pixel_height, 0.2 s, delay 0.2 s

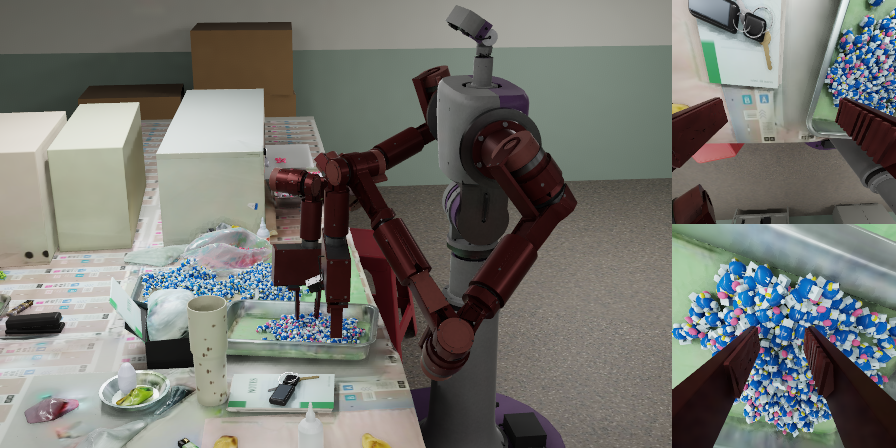R -66 807 1626, -5 100 -7, 98 6 21, 36. L -3 701 1387, -2 100 2, -7 -2 100, 92. Camera 852, 0 34 94, 100 0 0

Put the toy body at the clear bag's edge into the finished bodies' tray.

R306302069500500500499 L334319151500500500500
